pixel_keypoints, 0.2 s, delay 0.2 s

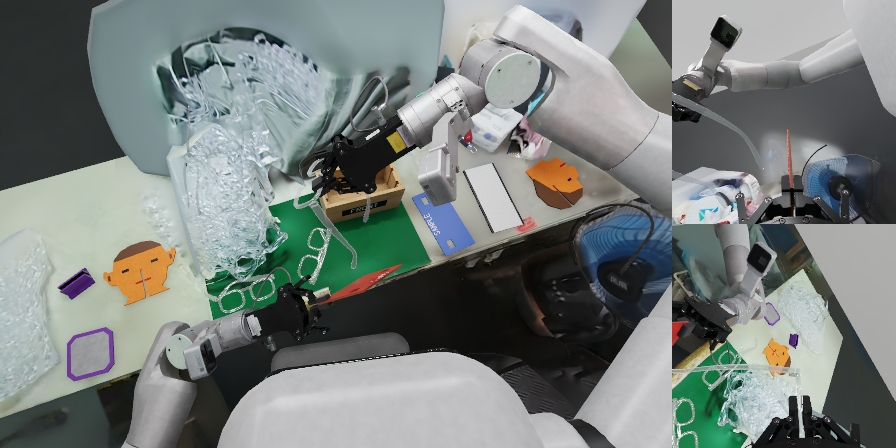R -20 -52 504, -82 50 28, -57 -64 -52, 4. L -19 120 570, 88 -35 -31, 35 94 -6, 3. Camera 844, 0 -37 -93

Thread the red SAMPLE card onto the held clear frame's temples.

R561370500490450498482436503 L419630497488616513485600508
